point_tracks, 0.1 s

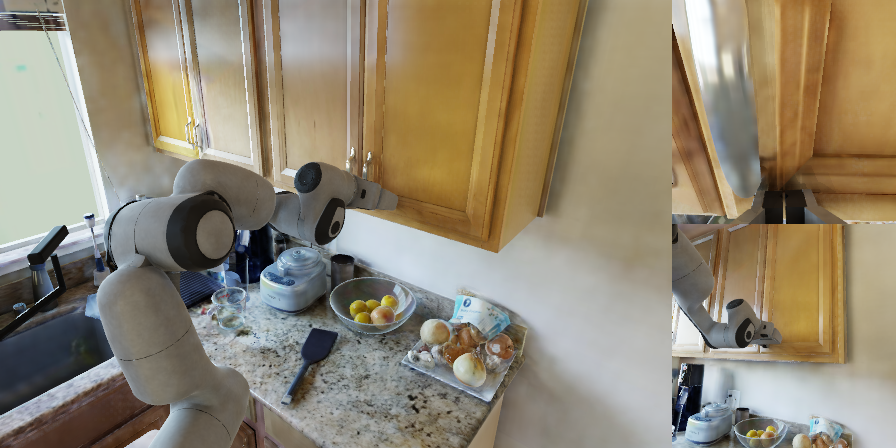R 91 -67 1154, 54 11 84, 81 22 -55, 2. Camera 938, 0 -92 -40
0: (347.2, 191.0, 1.054)
1: (367.0, 198.1, 1.160)
2: (373.9, 199.6, 1.148)

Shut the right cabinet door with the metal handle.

0: (348.4, 190.0, 1.054)
1: (368.2, 197.2, 1.160)
2: (374.6, 198.7, 1.149)
